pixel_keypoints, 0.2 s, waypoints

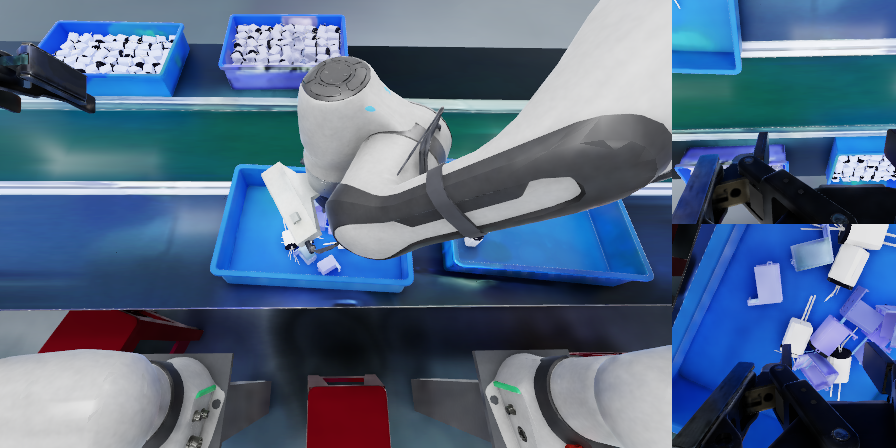R -4 -7 603, -2 41 91, -49 -80 35, 58. L -356 -151 373, -4 2 100, -100 0 -4, 88. Camera 655, 2 -46 -89

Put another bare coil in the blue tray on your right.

R469456591480524567465478574 L118237500178324500269326500
